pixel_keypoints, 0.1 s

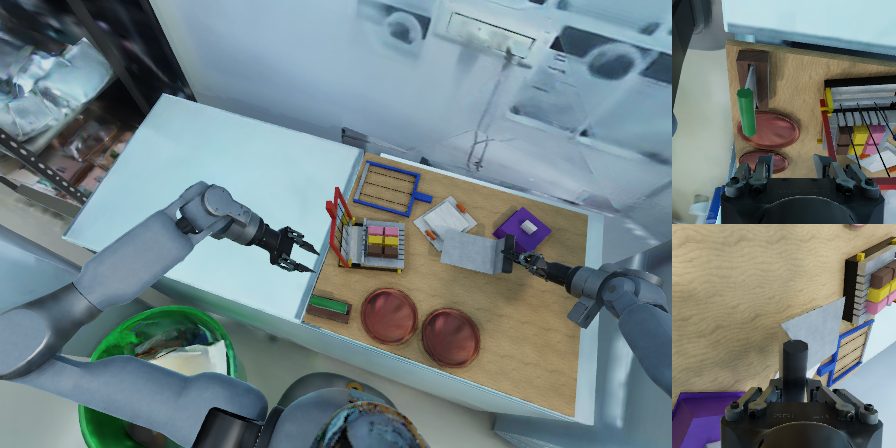R 455 81 981, -47 -25 85, -72 -45 -53, 24. L -53 93 899, 70 43 57, 20 -89 42, 45. Camera 1068, 0 -42 -91

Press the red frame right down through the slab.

R713569500672547494668543506 L437507507481516502475556499
